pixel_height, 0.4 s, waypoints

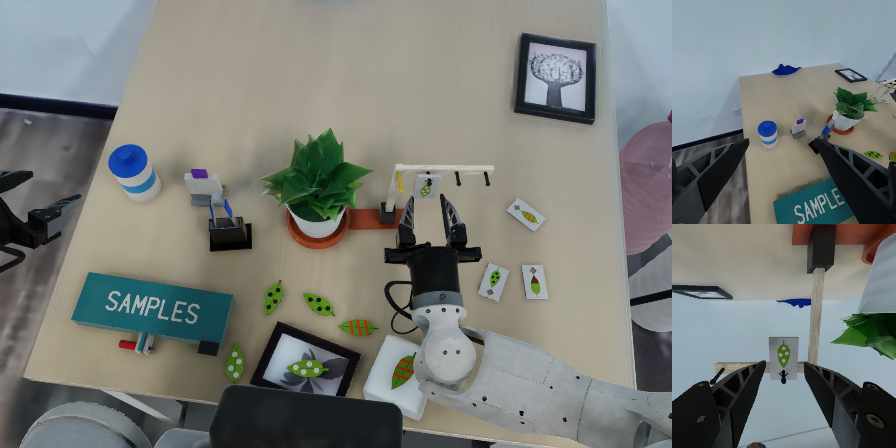R 145 822 435, -2 -2 100, -100 -3 -2, 45. L -393 703 389, 39 57 72, 89 -1 -46, 80. Camera 988, 0 90 43, 100 0 0

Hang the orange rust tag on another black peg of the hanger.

R430218167500500500499
